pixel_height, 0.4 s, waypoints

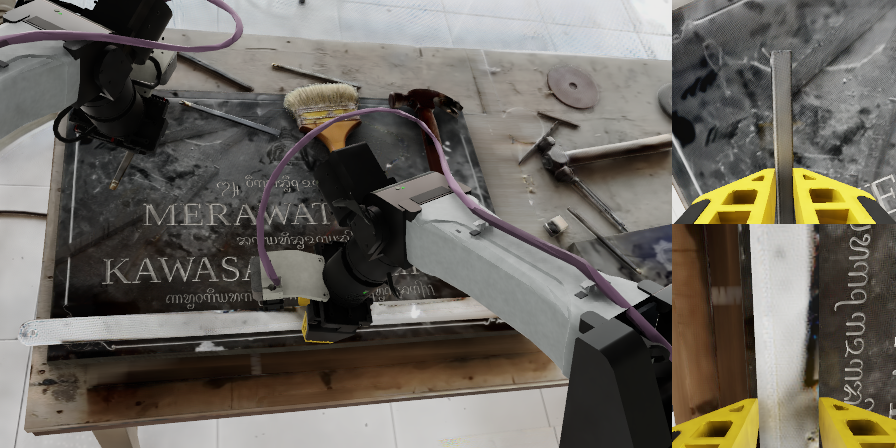R 115 664 275, -27 96 -7, -13 3 99, 30. L -113 630 476, 11 93 36, 97 -2 -24, 9. Camera 719, 19 84 51, 98 -22 0

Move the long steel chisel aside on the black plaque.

R305320060503501502470 L161141089496496501491
